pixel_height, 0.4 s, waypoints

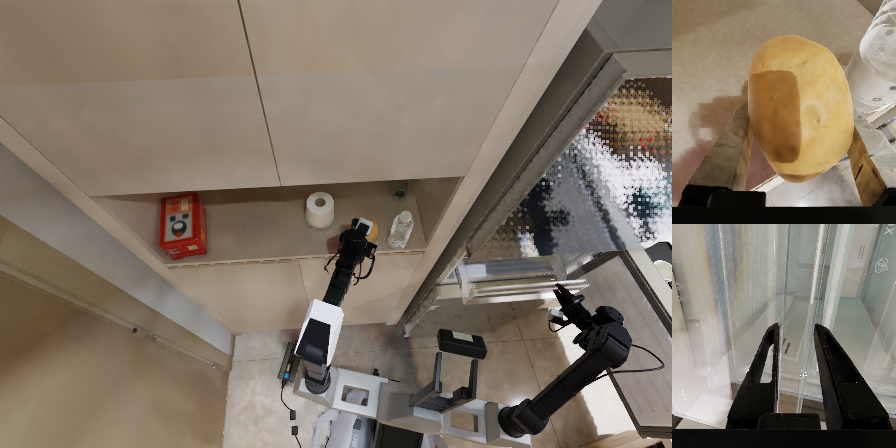R 823 1181 423, -25 22 94, -7 -98 21, 24. L 104 956 523, 40 48 78, 89 0 -45, 60. Camera 1311, 0 86 51, 100 0 0

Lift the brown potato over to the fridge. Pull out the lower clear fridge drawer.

R565306128499501500476 L367235355500500500459
